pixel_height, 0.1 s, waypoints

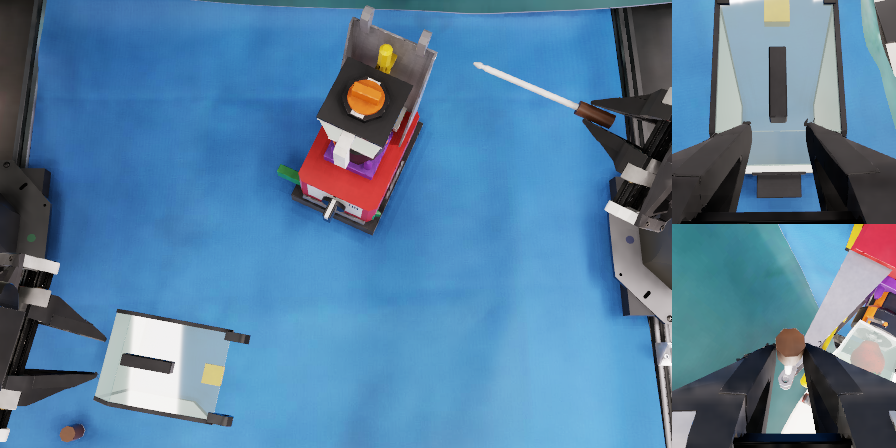R 262 529 228, -50 62 60, -36 48 -80, 13. L -223 569 3, 64 76 -12, -17 -1 -99, 28. Camera 790, 1 97 22, 100 -1 0

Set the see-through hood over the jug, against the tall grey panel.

R600116262500500500487 L092355220500500500501
